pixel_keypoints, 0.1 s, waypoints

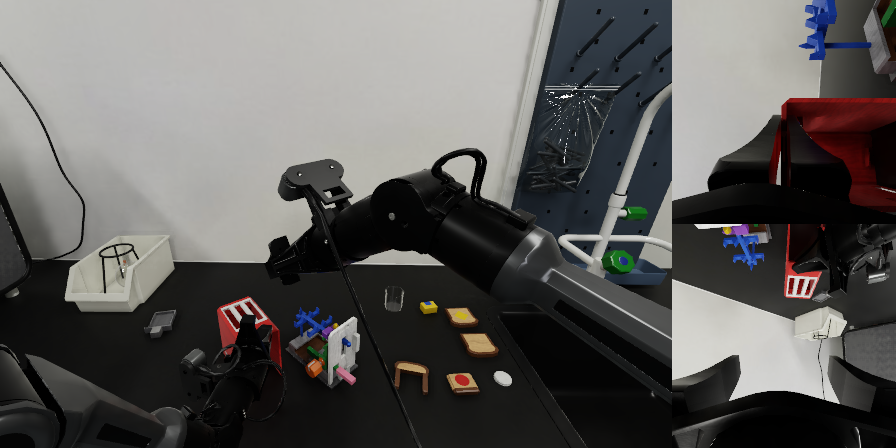R -45 43 450, -51 26 82, -78 27 -57, 85. L -131 200 588, 6 -38 92, -2 93 38, 4. Camera 531, 0 -92 -39

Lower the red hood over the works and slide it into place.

R515514499498527502433565495 L408744499429674505427645490
